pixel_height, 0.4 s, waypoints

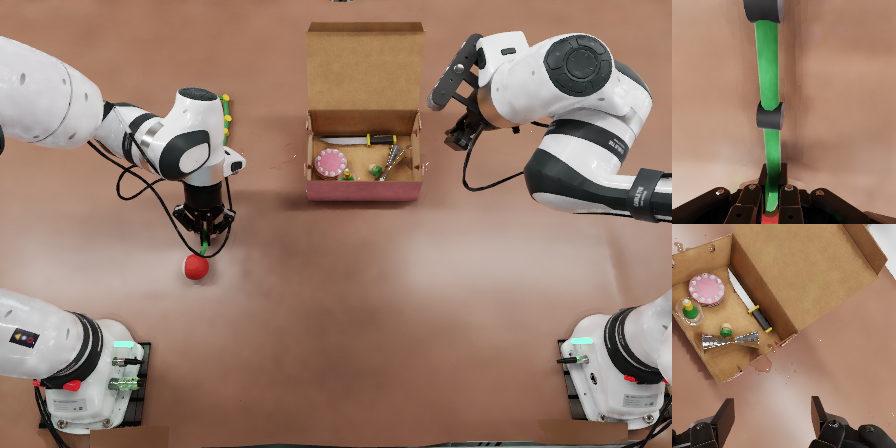R 218 730 498, -13 89 43, 55 -30 78, 68. L -304 996 364, -14 88 -46, 99 13 -6, 11. Camera 1020, -1 93 37, 100 1 0

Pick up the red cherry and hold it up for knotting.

R407147325483543540510 L199230083500500500489
